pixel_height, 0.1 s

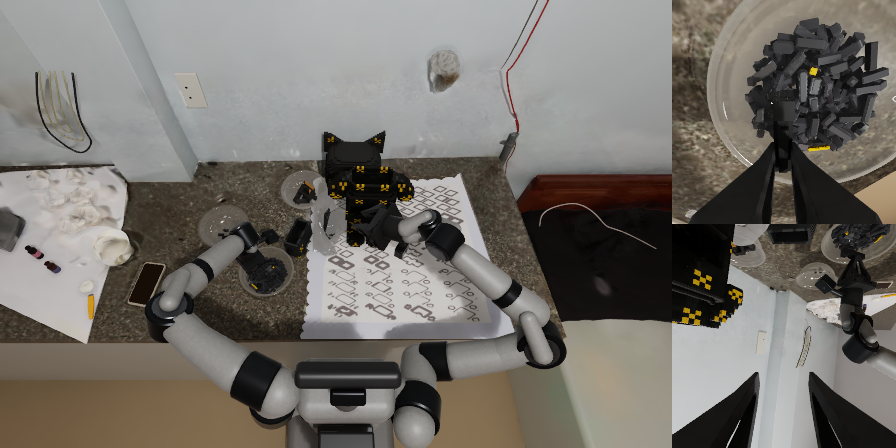R 63 776 509, -70 48 53, -54 12 -83, 40. L -268 1064 522, 0 100 -1, 66 0 -75, 13. Camera 1140, 0 84 54, 100 0 0

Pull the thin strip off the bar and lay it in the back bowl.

R361221364500500500501 L255269057501501499487
